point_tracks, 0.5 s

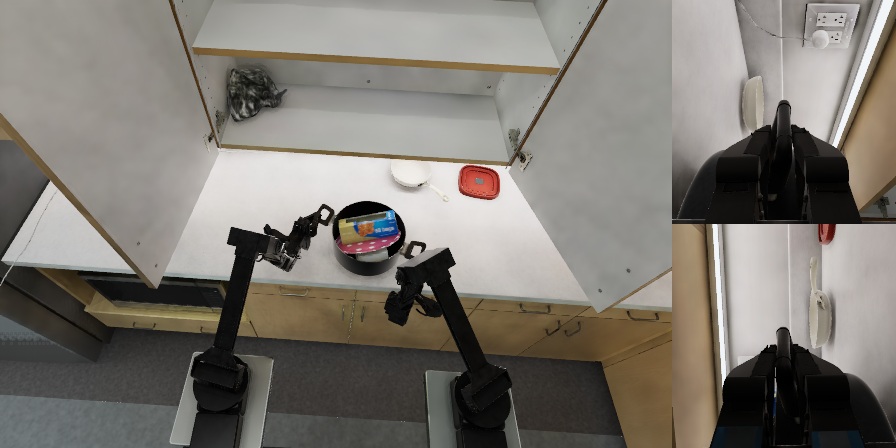R 267 104 1211, 44 -74 51, -2 55 83, 12. L -60 -30 1302, 44 -73 52, 3 -57 -82, 14. Camera 1183, 2 -55 -83
0: (408.2, 288.7, 1.151)
1: (422.3, 254.5, 1.198)
2: (420.3, 259.5, 1.225)
10: (300.9, 242.1, 1.240)
11: (318.3, 212.2, 1.288)
12: (318.4, 218.2, 1.316)

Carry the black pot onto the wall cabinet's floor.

0: (409.5, 286.6, 1.139)
1: (422.7, 252.9, 1.192)
2: (421.4, 256.0, 1.208)
10: (299.9, 241.2, 1.222)
11: (316.8, 211.9, 1.277)
12: (316.9, 215.4, 1.293)
